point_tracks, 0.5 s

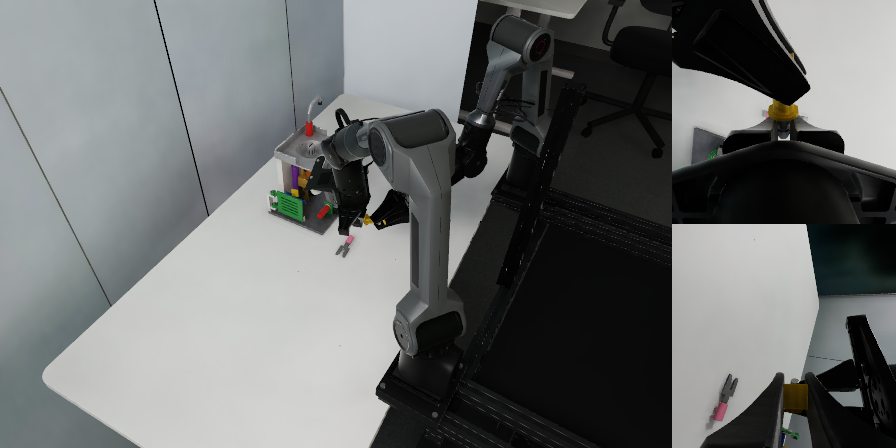R 91 -7 1051, -82 57 -2, -38 -58 -72, 15. L 46 -11 1073, 15 56 81, -27 81 -51, 10. Camera 851, 0 -73 -69
0: (426.9, 188.0, 1.053)
1: (382.3, 225.4, 1.063)
2: (376.9, 215.5, 1.038)
10: (350.2, 183.7, 0.975)
11: (355.6, 224.9, 1.065)
12: (359.3, 213.3, 1.081)

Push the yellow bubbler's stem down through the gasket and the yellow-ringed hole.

0: (427.2, 187.5, 1.055)
1: (381.5, 222.8, 1.060)
2: (378.4, 217.1, 1.046)
10: (350.2, 183.7, 0.975)
11: (354.9, 227.2, 1.062)
12: (360.0, 211.1, 1.084)
